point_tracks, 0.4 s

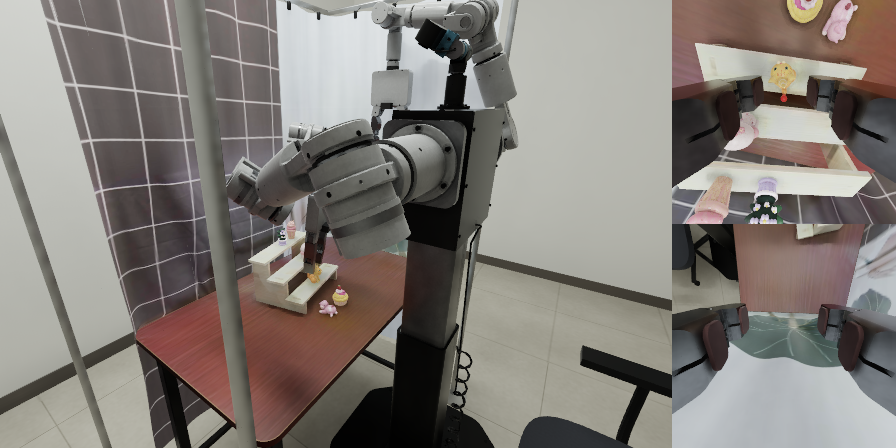R 208 -310 1316, -2 95 31, -80 -20 56, 101. L -81 147 1163, -13 92 37, -31 32 -90, 69. Camera 651, 0 -94 -34
0: (389.7, 115.8, 1.279)
1: (401.3, 148.2, 1.282)
2: (374.5, 146.1, 1.350)
10: (316.9, 234.9, 1.118)
11: (308.6, 271.1, 1.123)
12: (317.8, 260.1, 1.203)

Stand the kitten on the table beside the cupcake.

0: (389.7, 115.7, 1.279)
1: (401.3, 148.1, 1.282)
2: (374.5, 146.1, 1.350)
10: (317.0, 238.8, 1.120)
11: (308.9, 274.9, 1.126)
12: (318.3, 263.8, 1.205)
